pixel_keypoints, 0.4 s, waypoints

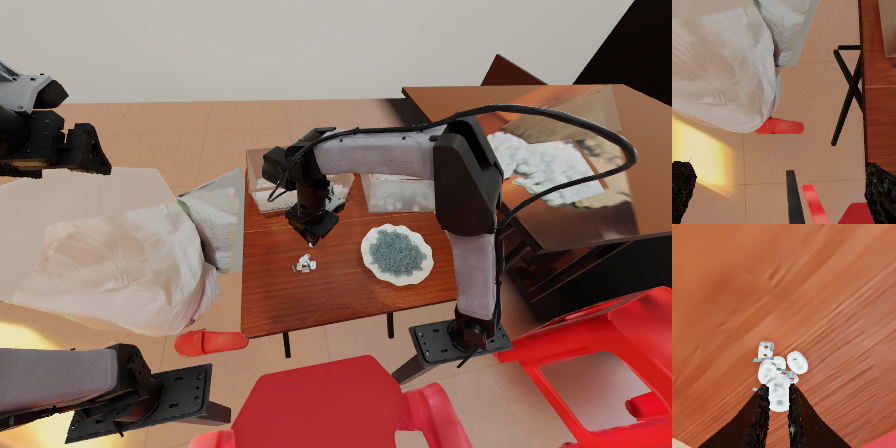R -57 39 617, -6 65 76, 84 44 -32, 13. L -402 -84 385, -12 24 96, 99 -8 15, 94. Camera 577, 7 -64 -77

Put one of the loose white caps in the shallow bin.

R484376528471429527481434547 L141342500
